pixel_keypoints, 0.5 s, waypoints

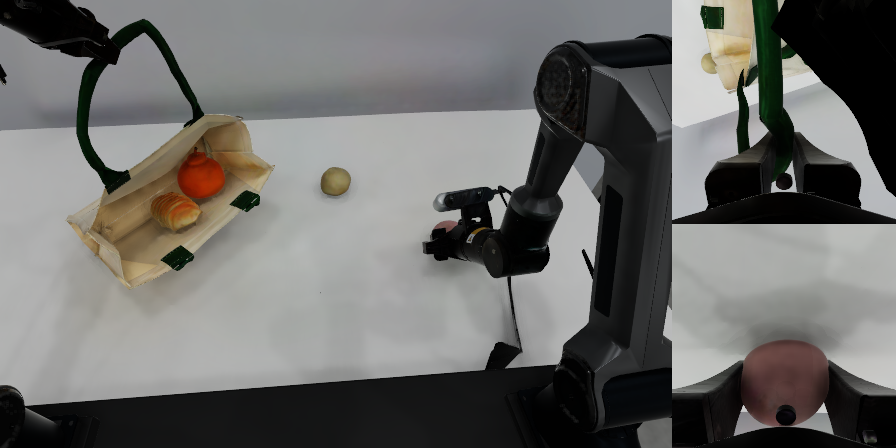R 210 26 759, -11 -5 99, -99 13 -10, 52. L -297 -222 523, 27 6 96, -91 -32 27, 14. Camera 623, 0 -65 -76

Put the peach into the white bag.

R597476470573472471558480471 L171157500263239496275243504
